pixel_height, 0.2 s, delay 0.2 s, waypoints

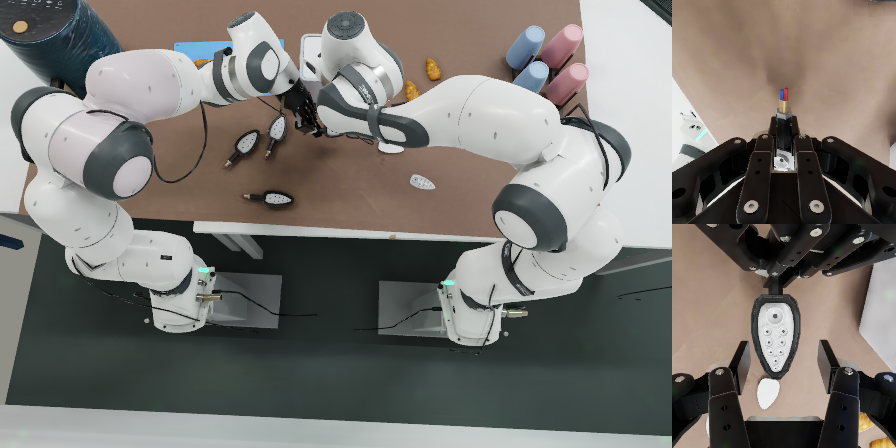R 9 1009 538, -4 100 0, -3 0 100, 56. L -45 1072 530, 45 82 -35, 7 36 93, 15. Camera 1145, 0 97 24, 100 0 0

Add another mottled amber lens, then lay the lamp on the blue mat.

R365076160498492508501 L317131072500500500485
